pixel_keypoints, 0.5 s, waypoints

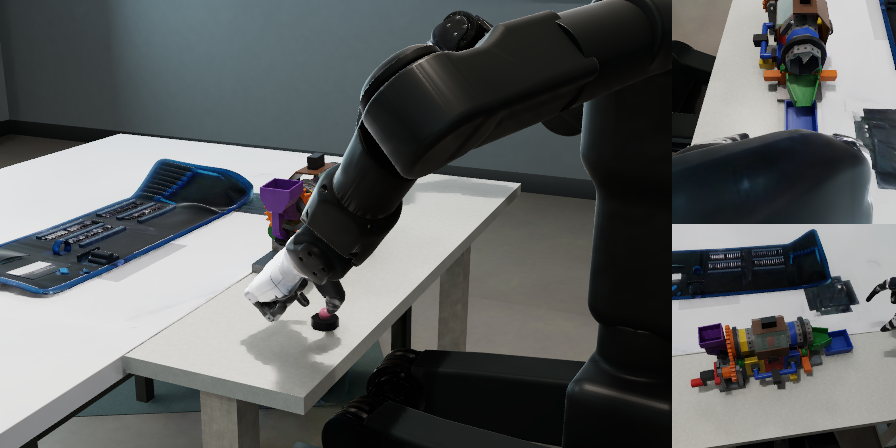R 86 -166 1553, -23 91 -34, -93 -11 36, 76, tips -34 73 169, -36 162 177, -33 94 115, -52 95 113, -70 99 108. L -23 103 1104, 40 58 71, -78 -19 60, 33, tips 3 88 165, 5 144 178, 14 99 111, 32 102 111, 50 107 111. Camera 466, 0 -95 -30

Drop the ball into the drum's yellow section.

R562273500575362499521356501t500501500i500500500 L447558516475627513504642516
